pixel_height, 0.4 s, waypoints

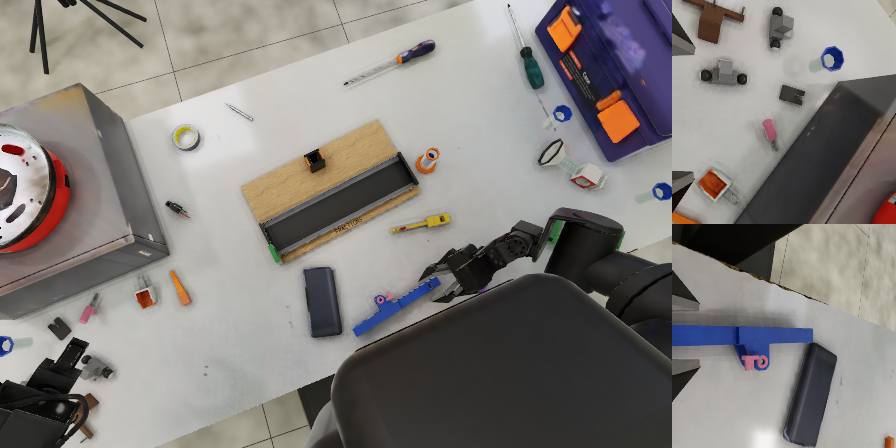R 201 817 21, -60 71 -37, -52 0 86, 37. L -458 682 -117, -37 91 20, 46 0 89, 80. Camera 893, 0 98 19, 100 0 0

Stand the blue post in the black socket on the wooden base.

R405301021500500501499 L065368211500500500499
